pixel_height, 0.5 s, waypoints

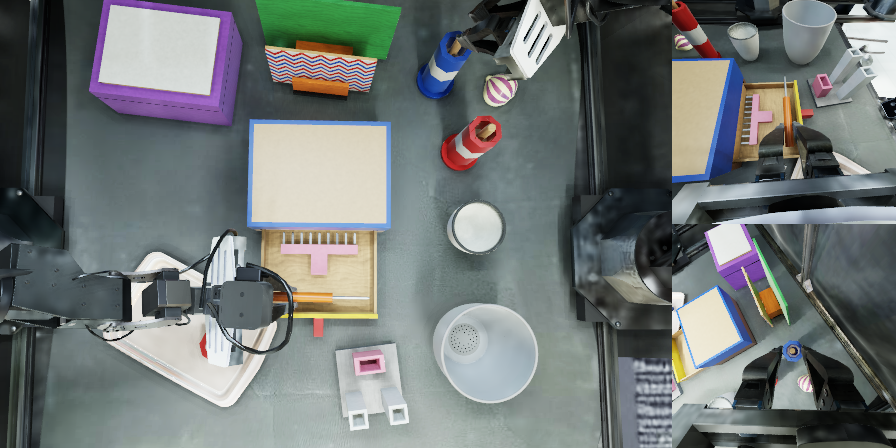R 178 527 284, -57 79 24, 50 9 86, 25. L -44 628 -47, 77 64 -5, -2 -5 -100, 13. Camera 700, 3 100 8, 100 -3 0

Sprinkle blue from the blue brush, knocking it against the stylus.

R471026172500500500501 L290292062502498498487
